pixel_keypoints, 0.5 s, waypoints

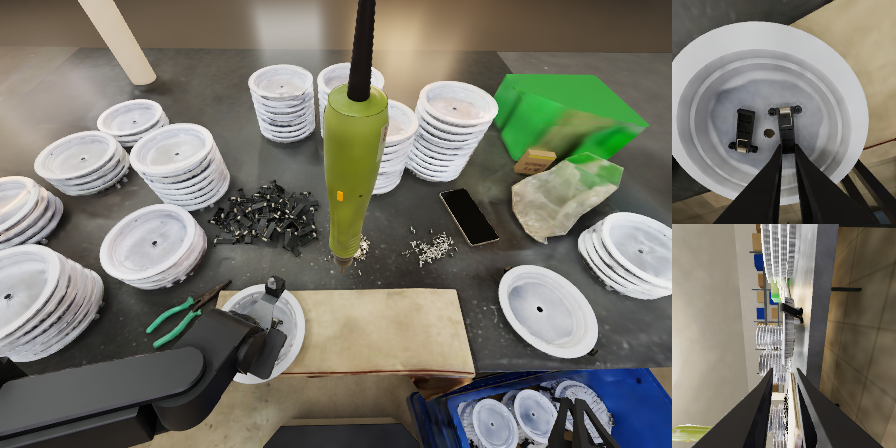R 394 302 411, 19 -83 53, -1 54 84, 25. L -132 220 455, 2 46 89, 93 32 -19, 14. Camera 539, 1 -54 -84

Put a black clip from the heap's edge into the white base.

R764894500750774495726771505 L406676500440687498419672503
